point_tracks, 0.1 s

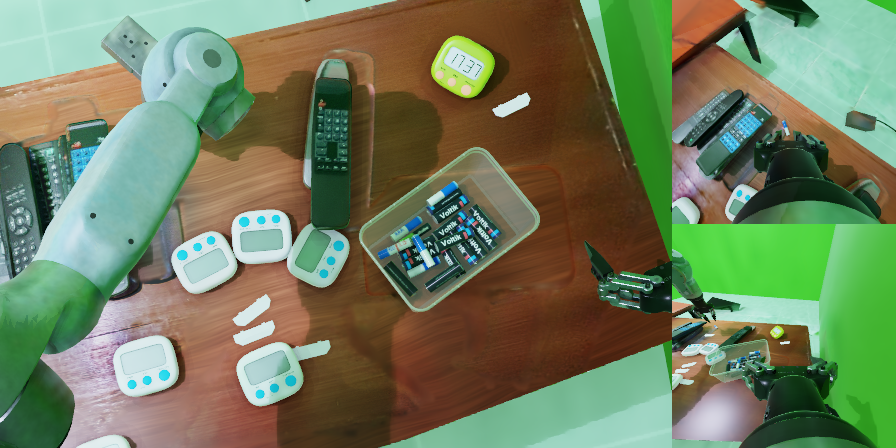R 319 1 1088, -31 -59 74, 93 -36 11, 103. L -227 -137 1238, -30 1 95, 64 -74 21, 28. Camera 1219, 0 -26 -97
0: (690.9, 295.4, 0.999)
1: (576.7, 244.9, 1.081)
2: (677.7, 204.6, 1.095)
10: (167.1, 101.7, 1.123)
11: (167.0, 100.3, 1.242)
12: (141.1, 127.9, 1.233)

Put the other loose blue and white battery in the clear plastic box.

10: (163.6, 101.8, 1.129)
11: (163.8, 100.1, 1.249)
12: (138.4, 128.1, 1.239)
